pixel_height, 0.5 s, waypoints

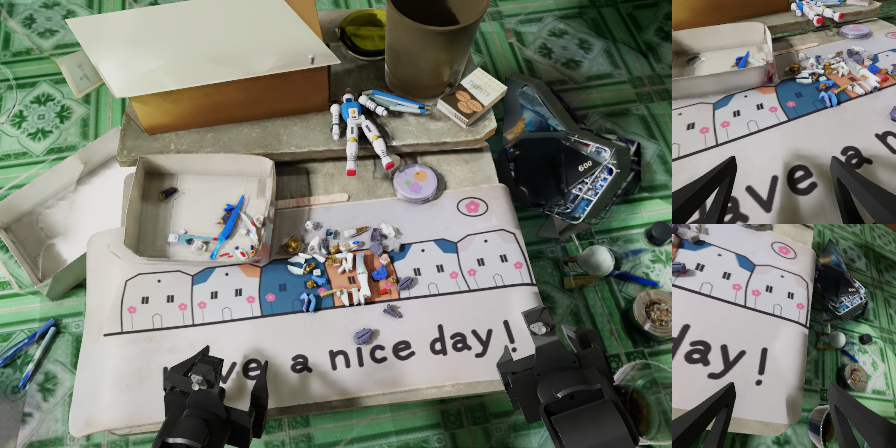R 249 719 212, 1 67 74, 91 -31 27, 70. L -129 741 194, 21 44 87, 97 3 -24, 74. Camera 787, 0 88 47, 100 0 0

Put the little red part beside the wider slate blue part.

R487320073496503511486 L268351052499522499487
